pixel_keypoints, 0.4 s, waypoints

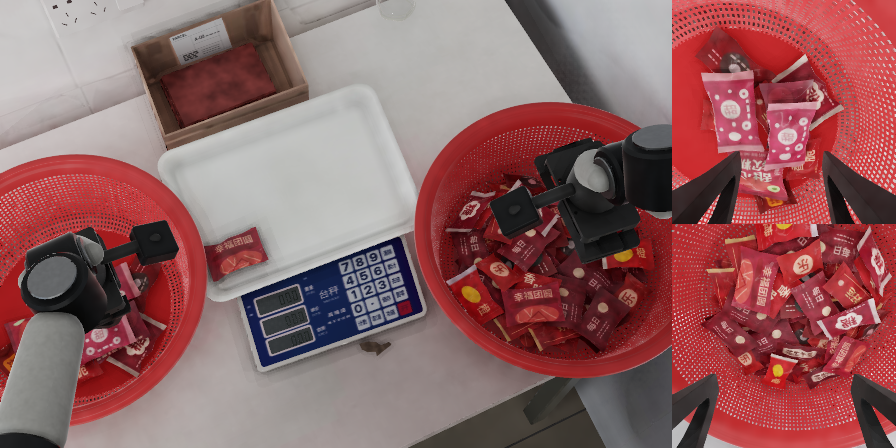R 270 -1 1081, 0 40 92, -32 -87 38, 84. L -275 92 1122, 4 39 92, 43 82 -37, 52. Camera 1181, 0 -41 -91

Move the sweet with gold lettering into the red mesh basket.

R762428500756562499716437501 L334475489358585487337501490
